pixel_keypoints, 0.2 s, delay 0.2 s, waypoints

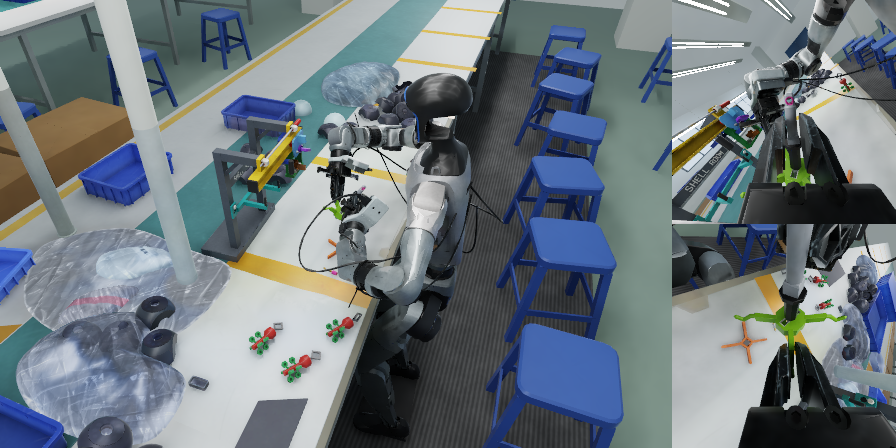R 2 -64 1226, -6 99 -15, -71 -15 -69, 6. L 56 -70 1167, 13 -73 67, 73 53 44, 12. Camera 893, 0 -78 -63

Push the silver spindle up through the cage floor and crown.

R495395483500463495496463498 L517511501524462498518455502
